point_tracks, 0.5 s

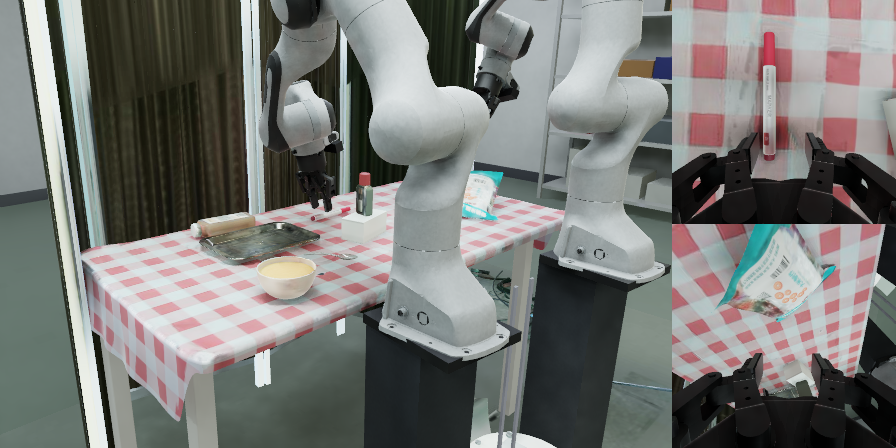R 385 -274 1641, -39 91 -15, 44 4 -90, 46. L -40 -55 1555, 19 88 44, 69 20 -69, 44. Camera 468, 0 -95 -30
0: (486.0, 91.1, 1.659)
1: (463.8, 129.2, 1.671)
2: (478.8, 126.6, 1.612)
10: (311.8, 162.6, 1.502)
11: (329.1, 205.8, 1.533)
12: (313.2, 201.7, 1.577)

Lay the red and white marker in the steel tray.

0: (485.9, 91.1, 1.660)
1: (463.7, 129.2, 1.671)
2: (478.8, 126.6, 1.612)
10: (312.7, 170.7, 1.527)
11: (329.6, 212.9, 1.560)
12: (313.9, 208.3, 1.603)
